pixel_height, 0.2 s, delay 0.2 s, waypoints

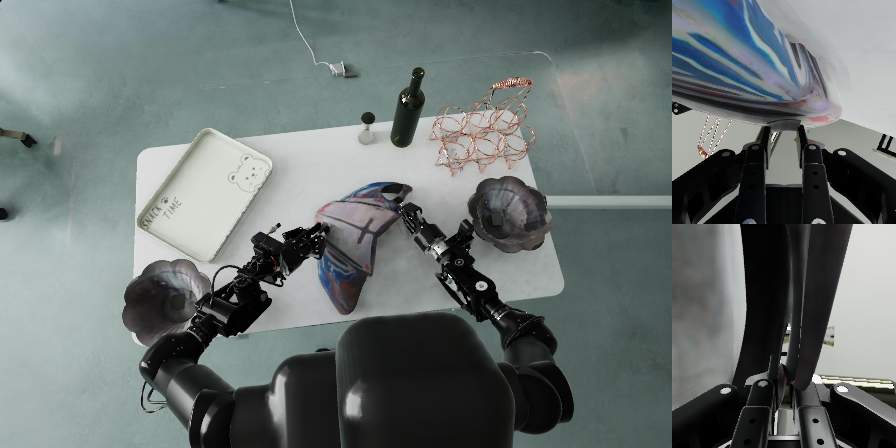R 164 1100 420, -53 20 82, -8 -98 18, 10. L -51 1079 336, 63 36 68, -77 42 49, 27. Camera 1166, -1 95 31, 100 1 0

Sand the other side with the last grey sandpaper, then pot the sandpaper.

R399205056497499499490 L319228082499497500473
